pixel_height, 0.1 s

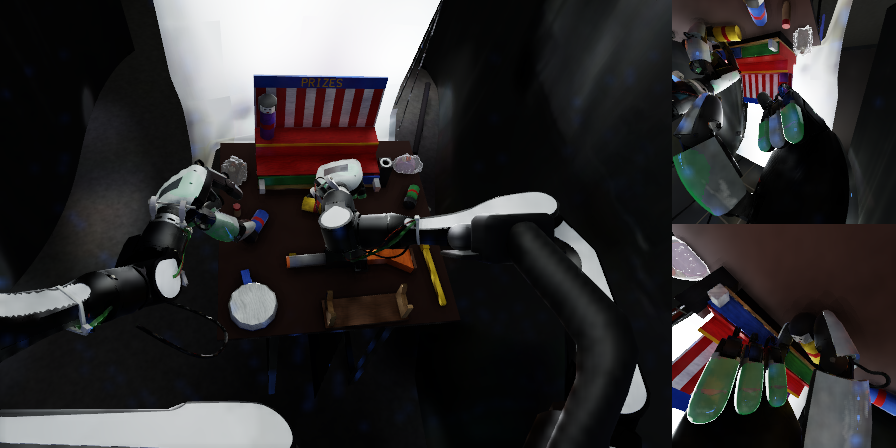R 107 780 549, -38 91 14, -4 14 -99, 33, tips 46 101 69, 47 43 73, 21 76 6, 35 73 -11, 48 72 -25. L -78 642 434, 89 28 37, -39 2 92, 51, tips 30 -108 74, 31 -31 78, 20 -73 13, 36 -71 1, 49 -73 -16. Camera 800, 11 83 55, 99 -13 0

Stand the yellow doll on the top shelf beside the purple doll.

R338206035500500500467t500500500i500500500 L242211159500500500505t500501500i500499500
